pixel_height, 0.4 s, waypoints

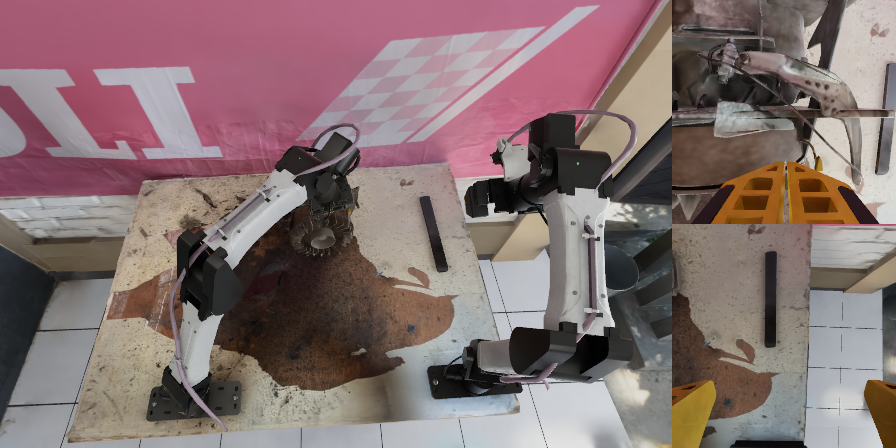R 315 597 453, -3 89 46, 100 -1 8, 94. L -16 710 543, 15 90 41, 96 -23 15, 0. Camera 917, -2 83 56, 100 2 0

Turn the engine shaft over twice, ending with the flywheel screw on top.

R499203320500500500500 L316201225504499501500
